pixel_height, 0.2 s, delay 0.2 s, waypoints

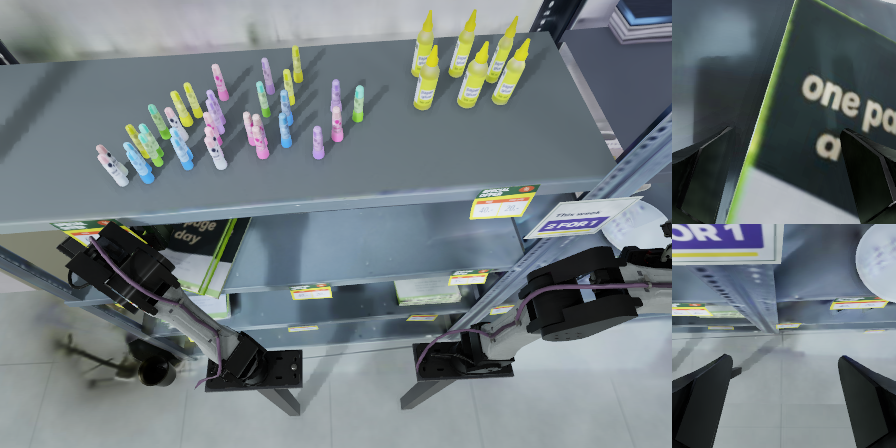R 548 708 305, -3 56 83, 100 -3 5, 87. L -477 895 499, 13 37 92, 95 -32 0, 86. Camera 931, -1 87 50, 100 1 0

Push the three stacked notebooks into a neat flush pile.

R629269224500500500500 L149236034500495499501
